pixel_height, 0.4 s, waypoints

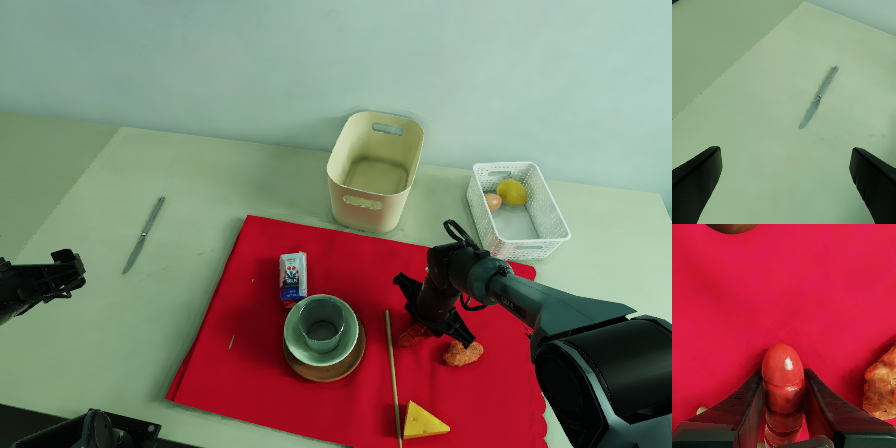R 165 676 273, -1 100 -1, 66 0 -75, 27. L -427 476 266, -29 67 68, 92 -1 39, 99. Camera 694, 0 80 60, 100 0 0

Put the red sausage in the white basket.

R429318036501497500495 L036274218500500500501
